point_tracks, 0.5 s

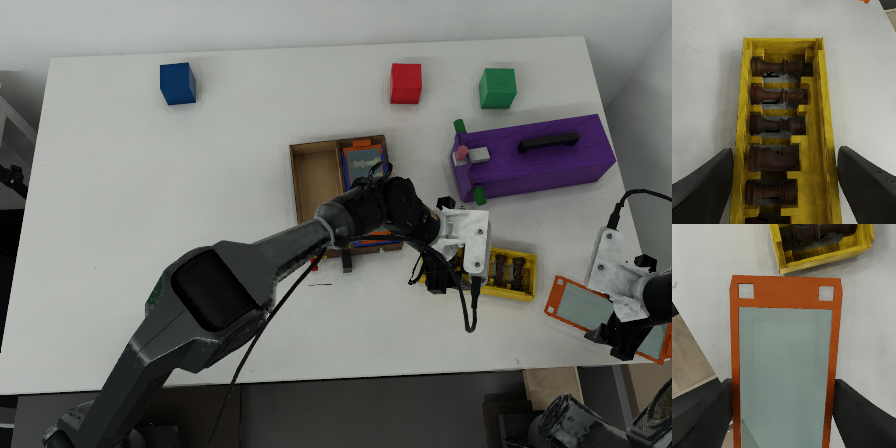R 378 129 800, -15 29 95, 42 -85 33, 64. L 194 56 850, 62 40 68, -19 91 -36, 69. Camera 853, 0 -37 -93
0: (660.4, 301.7, 0.686)
1: (593.4, 341.7, 0.786)
2: (609.2, 289.0, 0.813)
10: (423.3, 230.2, 0.769)
11: (460.7, 289.1, 0.834)
12: (466.9, 234.3, 0.866)

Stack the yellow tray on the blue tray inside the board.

0: (660.1, 301.6, 0.687)
1: (597.2, 328.4, 0.793)
2: (605.1, 301.6, 0.807)
10: (414.3, 212.5, 0.776)
11: (447.4, 268.7, 0.844)
12: (458.3, 241.3, 0.860)
